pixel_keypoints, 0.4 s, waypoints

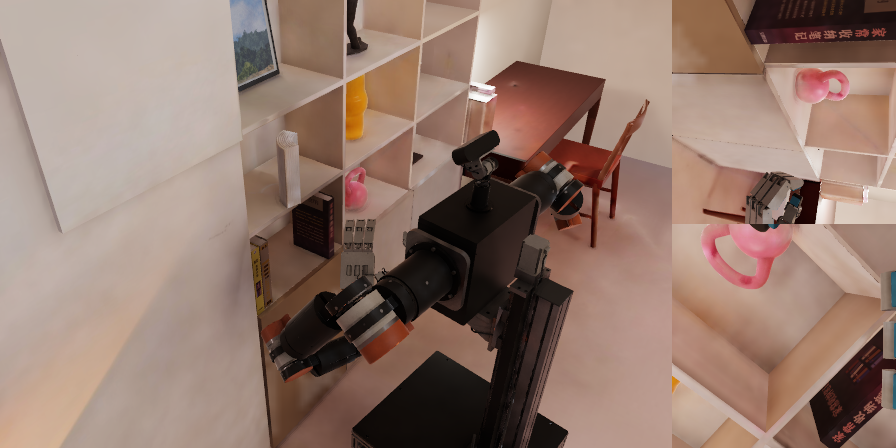R 321 22 2300, -66 -66 36, 72 -42 54, 69, tips -100 -54 143, -117 -137 144, -92 -157 141, -65 -173 139. L 124 124 1922, 17 14 98, -48 -85 21, 145, tips -104 35 147, -159 207 125, -128 223 125, -97 238 125. Base. Head 0 35. Camera 1396, 0 -83 -56

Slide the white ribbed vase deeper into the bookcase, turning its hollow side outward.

R604540500573517499590500501t499500500i500500500m500500500r500500500 L534552500527526500550588501t500500500i500500500m500501500r500500500 B489484488
